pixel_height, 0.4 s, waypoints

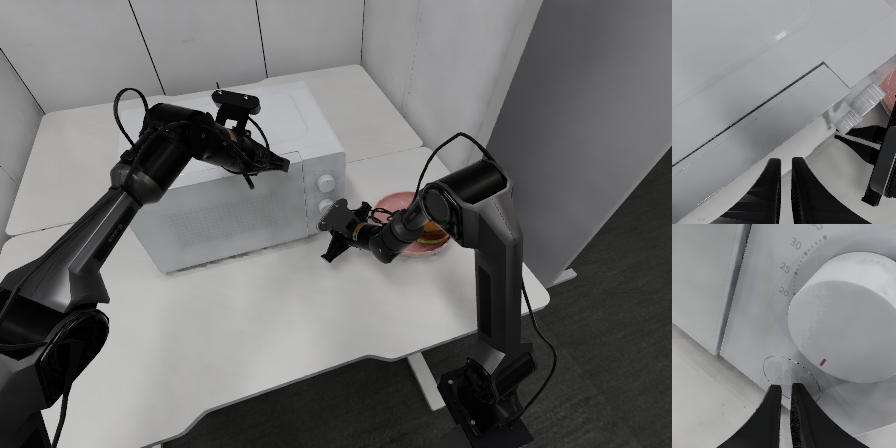R -10 677 574, -51 56 65, 60 -32 74, 5. L -139 431 518, 21 76 62, 95 0 -33, 5. Camera 724, 0 76 65, 100 0 0

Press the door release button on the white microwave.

R330224046499501500499 L259163293500500500499
